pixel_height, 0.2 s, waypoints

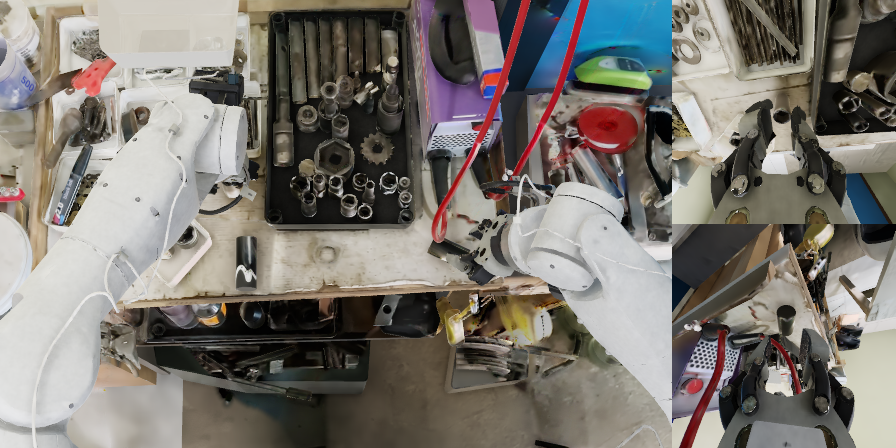R 181 1102 282, -30 94 17, -43 3 -90, 39. L -150 1108 392, 1 98 17, 100 1 -9, 23. Camera 1166, 0 96 28, 100 0 0

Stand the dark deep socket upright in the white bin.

R470251064501500500501 L220177083500501500486
